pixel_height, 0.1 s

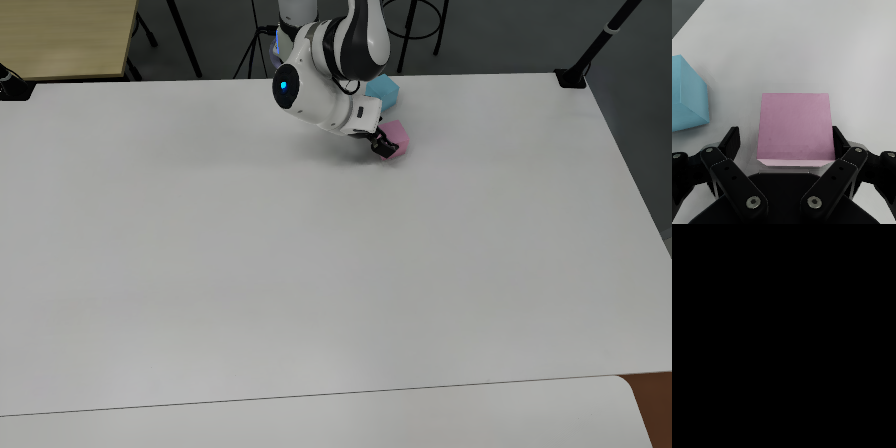R 146 712 575, 64 72 29, 39 3 -92, 89. Camera 753, 3 91 42, 100 -3 0

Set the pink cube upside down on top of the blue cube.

R389140031498502498501
